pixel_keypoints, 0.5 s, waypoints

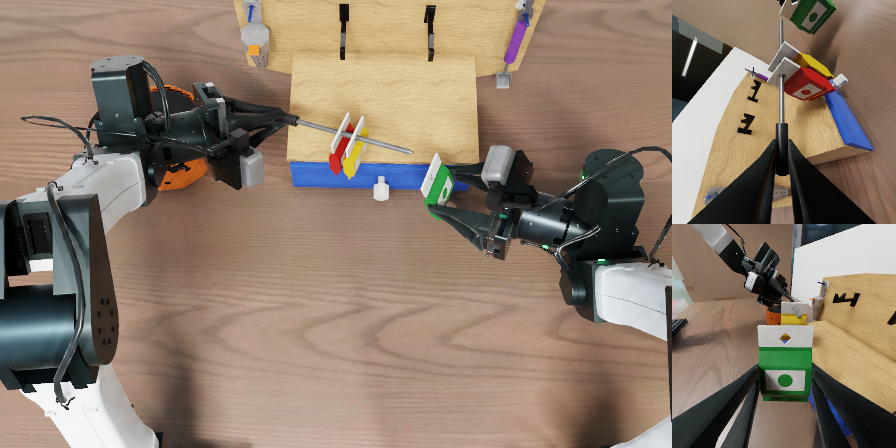R 128 -38 832, -91 -29 31, 38 -88 29, 48. L -76 -129 867, 91 -24 34, -1 79 62, 13. Camera 915, -2 -35 -94

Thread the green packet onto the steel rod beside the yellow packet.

R700473500595441506603416491 L342374500439353495438332504
